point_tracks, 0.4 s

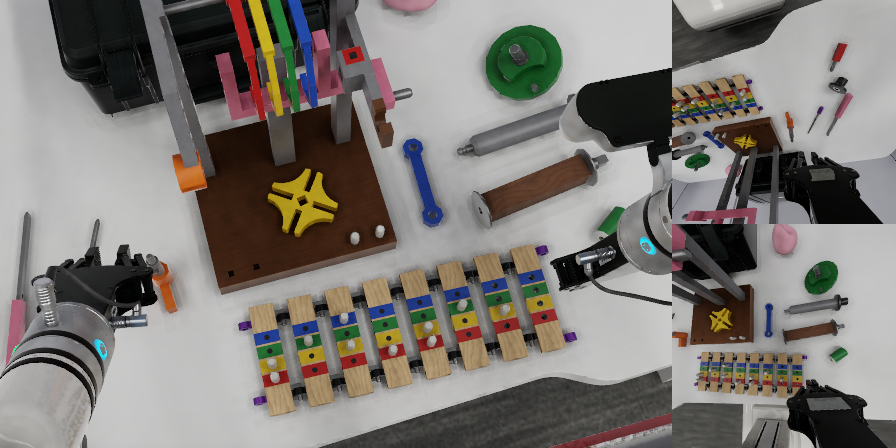R 212 47 792, -14 28 95, 95 -22 21, 5. L -184 31 733, -6 -35 94, -100 8 -3, 20. Camera 822, 0 -34 -94
0: (643.5, 242.3, 0.678)
1: (566.8, 280.9, 0.789)
2: (591.9, 274.3, 0.795)
10: (76.9, 329.8, 0.621)
11: (83.4, 264.3, 0.732)
12: (132.9, 260.4, 0.734)

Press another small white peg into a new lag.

0: (638.6, 240.3, 0.678)
1: (549.5, 279.5, 0.788)
2: (596.7, 271.5, 0.797)
10: (100.5, 343.1, 0.645)
11: (93.6, 278.4, 0.756)
12: (161.0, 273.0, 0.758)
